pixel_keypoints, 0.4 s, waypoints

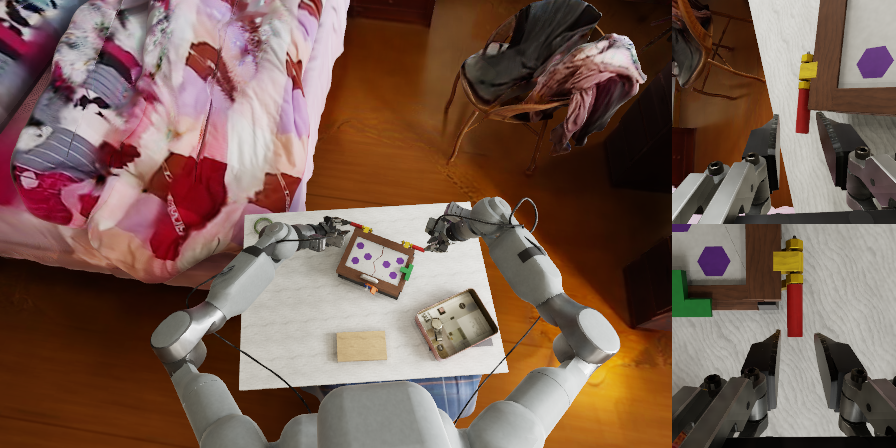R 289 69 1373, -31 30 90, 39 -83 41, 26. L 39 8 1390, 61 -14 78, -12 96 26, 25. Camera 1391, -1 -44 -90

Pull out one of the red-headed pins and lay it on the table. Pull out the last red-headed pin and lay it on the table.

R612517500589544499594522501 L488511521508515524513492519
